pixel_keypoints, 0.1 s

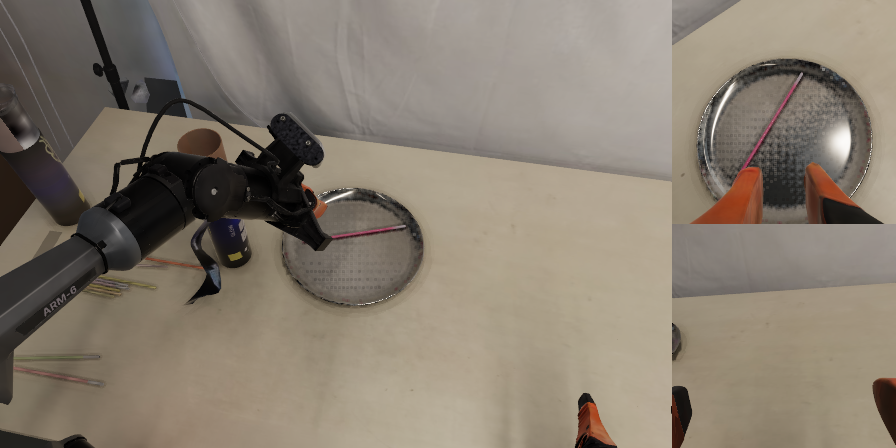R 332 212 516, 13 -62 77, 99 15 -4, 100. L -33 -29 629, 47 4 88, 65 67 -37, 18. Camera 725, 0 -60 -80

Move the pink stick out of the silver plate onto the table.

L461435621506486602494461600
